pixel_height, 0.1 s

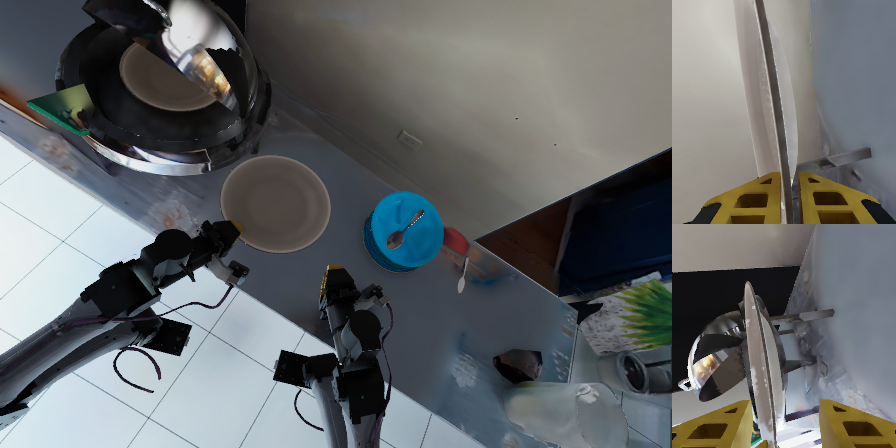R 192 687 169, -14 32 93, 5 95 -32, 29. L -16 699 251, 70 31 64, -23 95 -21, 4. Camera 988, 26 89 37, 96 -28 0

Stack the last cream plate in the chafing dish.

R346277301494518500501 L215223303498480501496
